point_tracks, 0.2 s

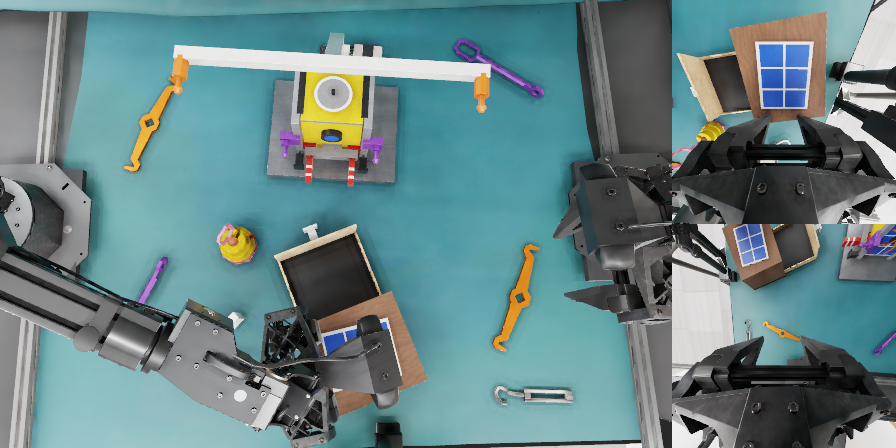R 262 43 568, -41 32 86, -3 -94 33, 63. L -28 184 653, 19 14 97, 23 95 -19, 45. Camera 778, 0 -20 -98
0: (675.5, 229.1, 0.465)
1: (577.2, 298.9, 0.554)
2: (563.7, 227.2, 0.581)
10: (288.0, 381.5, 0.536)
11: (320.1, 392.6, 0.647)
12: (308.7, 341.8, 0.659)

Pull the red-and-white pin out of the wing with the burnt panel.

10: (292.5, 383.4, 0.529)
11: (325.8, 395.7, 0.638)
12: (313.9, 343.7, 0.651)
